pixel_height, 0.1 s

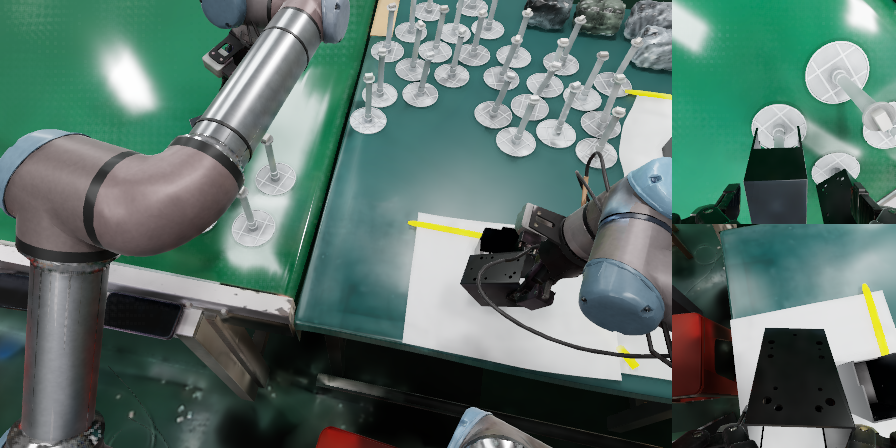R 277 718 328, -23 97 10, 40 0 92, 63. L -251 698 724, -42 89 -20, 41 -1 -91, 87. Camera 880, -3 85 53, 100 4 0

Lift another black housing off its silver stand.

R519280163500500500461 L216108179498496505501
